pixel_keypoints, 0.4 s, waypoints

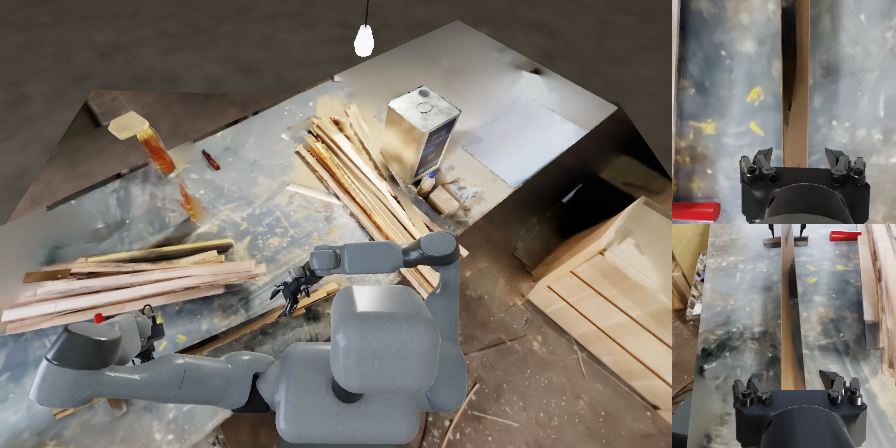R -221 304 1186, -60 64 48, -44 -77 47, 75. L -598 455 1083, -17 59 79, 43 76 -48, 76. Camera 1273, 2 -53 -85

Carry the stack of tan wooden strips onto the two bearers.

done
